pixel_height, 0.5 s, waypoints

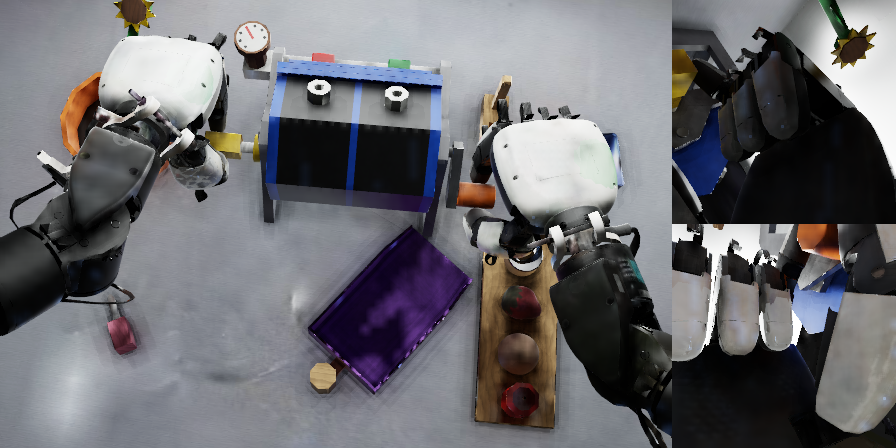R 129 807 255, -75 63 18, -9 17 -98, 20, tips 44 96 67, 46 50 72, 27 74 5, 40 74 -9, 51 73 -27. L -110 805 305, 70 71 -2, 4 0 100, 17, tips 36 -94 68, 35 -50 69, 12 -75 5, 24 -76 -10, 38 -78 -26. Camera 890, 0 96 27, 100 0 0

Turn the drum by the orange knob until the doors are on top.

R478172071500500500480i500500500 L217144085500500500483t500500500
